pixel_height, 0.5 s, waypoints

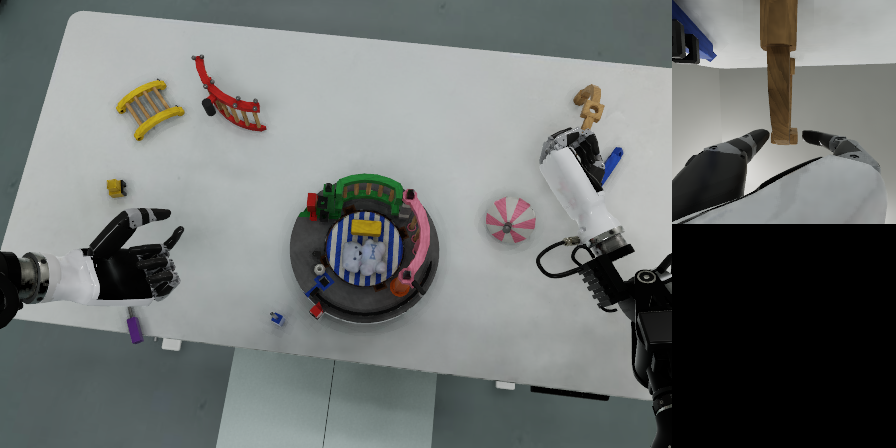R 376 726 364, 44 29 85, -89 2 45, 29, tips -25 134 201, -32 180 214, -39 127 163, -60 130 156, -82 134 150. L -222 625 193, 60 12 79, 11 97 -23, 35, tips 28 112 189, 30 183 200, 37 127 148, 58 132 142, 80 136 135. Camera 773, -1 96 29, 100 1 0

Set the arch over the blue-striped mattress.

R580136046500501500471t500504498i500490499m500500500 L171222148500500500504t500500500m500500500
